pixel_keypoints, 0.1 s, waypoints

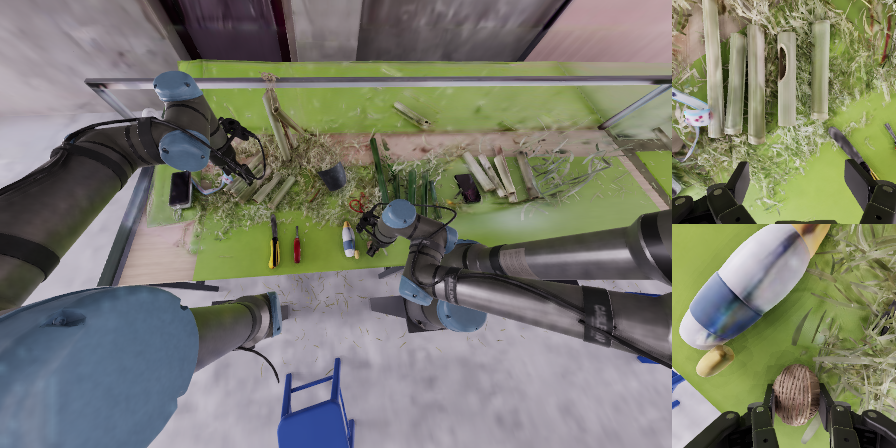R 154 92 765, -4 38 92, 59 -74 33, 42. L -337 -157 663, -3 38 93, 89 43 -14, 87. Camera 760, 4 -38 -92

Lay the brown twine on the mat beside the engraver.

R545520499533546495543522504 L387397500419444499392424501
